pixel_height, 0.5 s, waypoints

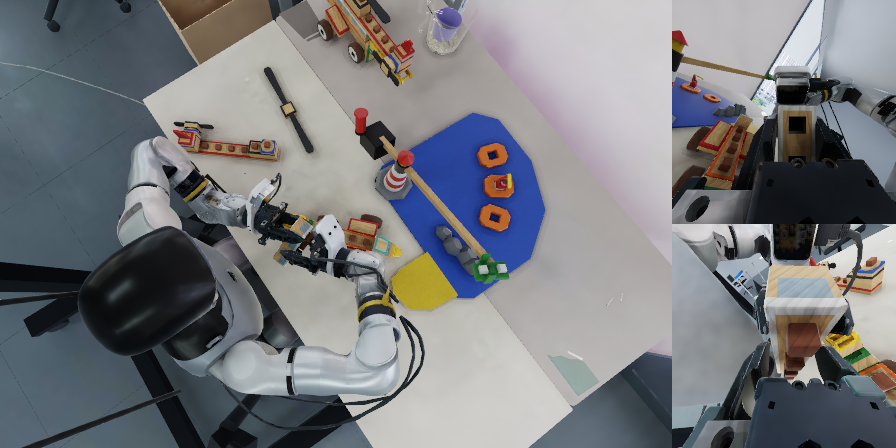R -91 765 101, -89 33 33, 46 55 70, 47. L -63 717 120, 89 -31 -32, -44 -55 -71, 31. Camera 900, 0 98 19, 100 0 0

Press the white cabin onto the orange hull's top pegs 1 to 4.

R292245136501500500458 L304232183500500500469
